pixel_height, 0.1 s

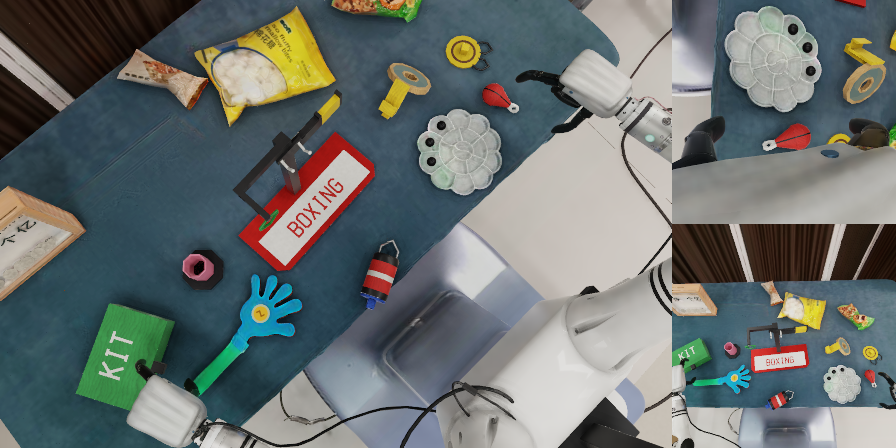R 365 901 387, -54 84 -3, -66 -40 64, 105, tips -2 71 141, -9 166 143, -18 69 92, -34 75 80, -51 77 69. L -282 965 -77, -24 84 48, -78 -47 42, 77, tips 2 82 134, 15 148 147, 20 69 88, 37 74 78, 53 77 69. Camera 1052, 1 98 19, 100 -1 0

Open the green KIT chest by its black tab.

L164372082500495501499
